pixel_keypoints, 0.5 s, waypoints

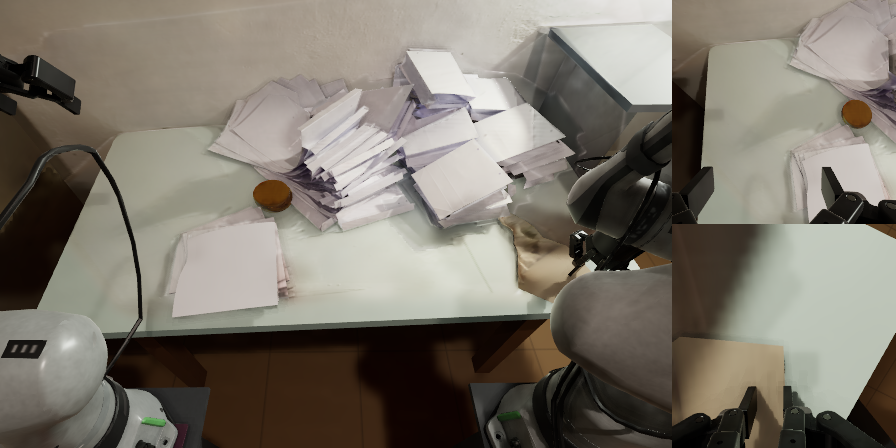R 532 113 792, 0 62 78, 47 69 -55, 25. L -411 -164 519, 1 15 99, 100 0 -1, 88. Camera 709, 0 -62 -78

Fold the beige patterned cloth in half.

R777535500740577492748588509
